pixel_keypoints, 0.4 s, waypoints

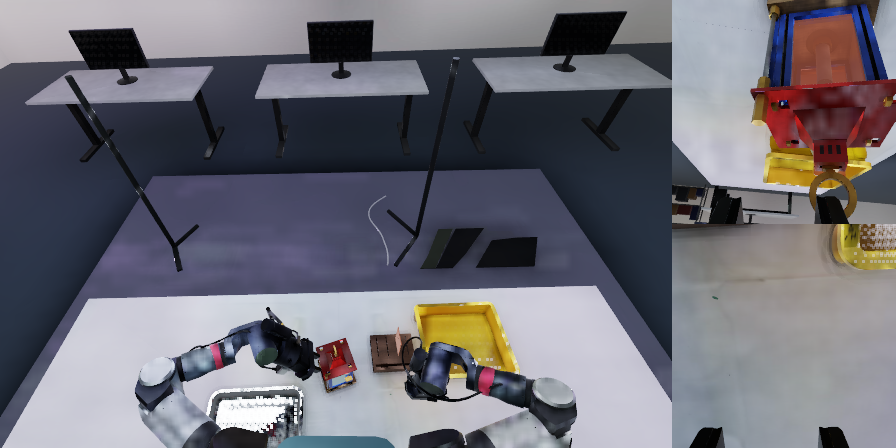R 282 553 1056, 3 68 73, 100 -1 -3, 45. L -63 463 1078, 62 51 59, -13 -67 73, 33. Camera 1337, -3 -69 -73

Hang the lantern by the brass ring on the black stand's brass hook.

R592734500575752500598752500 L472674492488681504491708498
